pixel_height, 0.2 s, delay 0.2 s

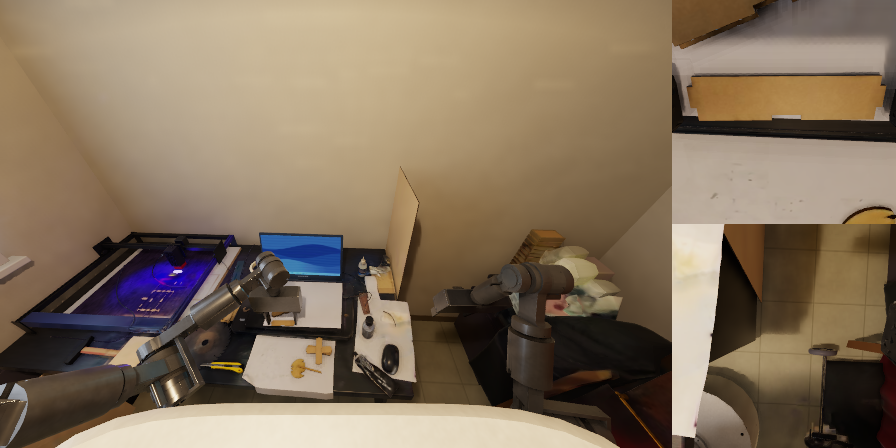R 367 647 410, 0 94 35, 100 0 -1, 94. L -204 774 458, 1 100 0, 100 -1 0, 94. Base. Camera 828, 0 58 81, 100 0 0

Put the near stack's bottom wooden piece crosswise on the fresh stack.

L283321052500500500501
